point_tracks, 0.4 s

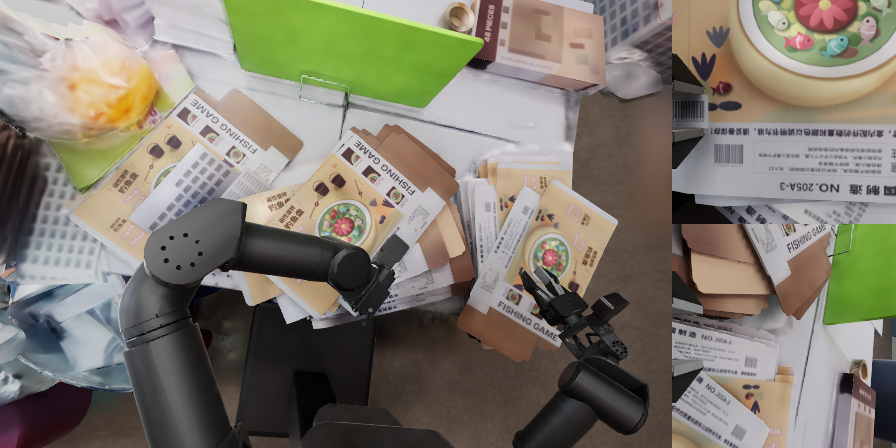R 503 130 806, -31 -71 63, 95 -21 23, 35. L 35 147 796, -16 13 98, 76 65 4, 25. Camera 939, 17 -12 -98
0: (570.4, 317.5, 0.730)
1: (524.9, 277.9, 0.799)
2: (542.4, 272.4, 0.812)
10: (361.3, 285.7, 0.678)
11: (356.7, 288.6, 0.796)
12: (343.1, 276.9, 0.795)

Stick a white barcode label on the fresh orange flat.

0: (570.4, 317.5, 0.730)
1: (524.9, 277.8, 0.799)
2: (542.6, 272.3, 0.812)
10: (376.9, 294.4, 0.704)
11: (369.3, 295.2, 0.823)
12: (357.5, 284.8, 0.821)
